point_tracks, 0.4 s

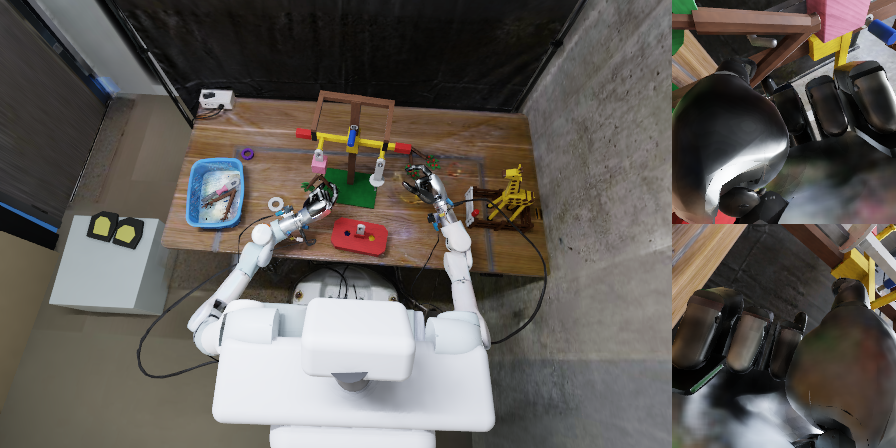R 244 -161 1188, -96 -29 1, -28 89 -35, 42, tips -30 -135 240, -28 -187 242, -7 -144 142, 13 -145 137, 32 -150 128. L -31 -142 1221, 20 -92 33, 86 1 -50, 11, tips -29 158 228, -31 178 229, -12 152 144, 5 158 133, 24 163 123. Camera 1254, 0 -36 -93
0: (440.0, 187.6, 1.186)
1: (408.5, 170.0, 1.199)
2: (404.8, 185.2, 1.177)
3: (-0.030, -0.135, 0.240)
4: (-0.028, -0.187, 0.242)
5: (-0.007, -0.144, 0.142)
6: (0.013, -0.145, 0.137)
7: (0.032, -0.150, 0.128)
10: (319.8, 214.9, 1.182)
11: (330.9, 183.9, 1.214)
12: (323.5, 184.2, 1.229)
13: (-0.029, 0.158, 0.228)
14: (-0.031, 0.178, 0.229)
15: (-0.012, 0.152, 0.144)
16: (0.005, 0.158, 0.133)
17: (0.024, 0.163, 0.123)

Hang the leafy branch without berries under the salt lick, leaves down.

0: (440.1, 187.6, 1.186)
1: (408.6, 169.8, 1.199)
2: (404.7, 185.5, 1.176)
10: (320.6, 212.7, 1.194)
11: (330.3, 182.0, 1.228)
12: (325.6, 182.3, 1.238)
